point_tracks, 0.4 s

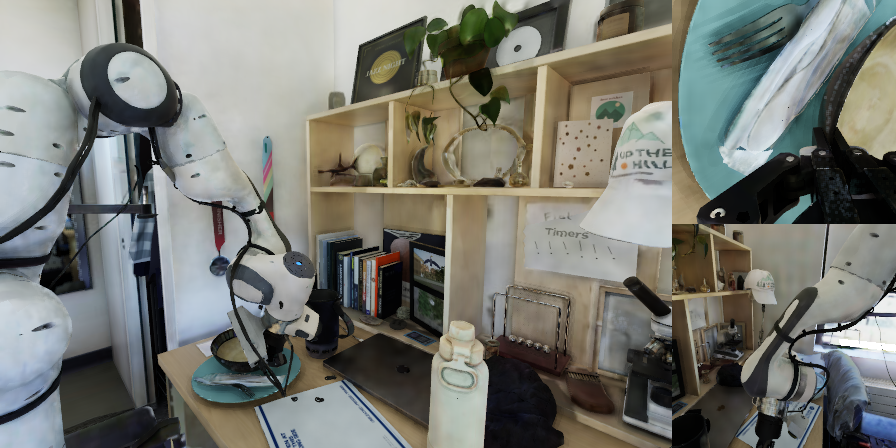R -183 349 834, -31 79 53, -54 -60 58, 7. Camera 502, -1 -99 -13
0: (274.7, 331.4, 0.771)
1: (266.8, 364.9, 0.826)
2: (262.4, 355.9, 0.842)

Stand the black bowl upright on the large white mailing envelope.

0: (277.9, 319.1, 0.748)
1: (268.9, 353.2, 0.805)
2: (265.5, 346.4, 0.817)
